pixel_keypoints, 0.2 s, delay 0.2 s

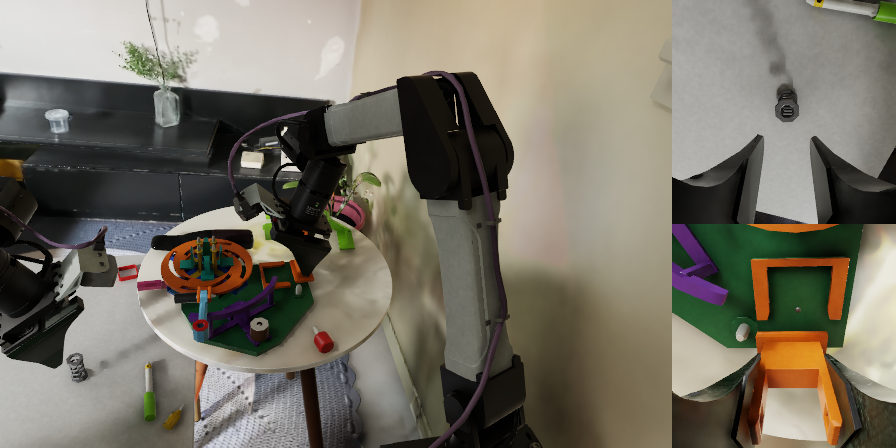R -60 62 823, -43 80 42, -26 -55 79, 46. L -384 168 648, 33 63 70, 47 54 -70, 38. Camera 560, 11 -83 -55

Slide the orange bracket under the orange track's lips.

R493473509466561532463549488 L149616500223708497221658502
